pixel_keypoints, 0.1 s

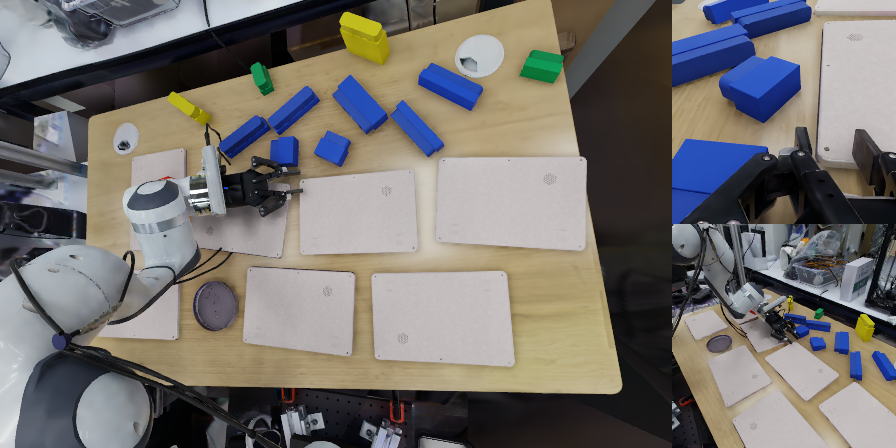R -90 -94 743, 97 -16 16, 16 99 -4, 37. Camera 700, -28 -10 -95

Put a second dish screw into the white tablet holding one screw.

R406449495458421494462453495
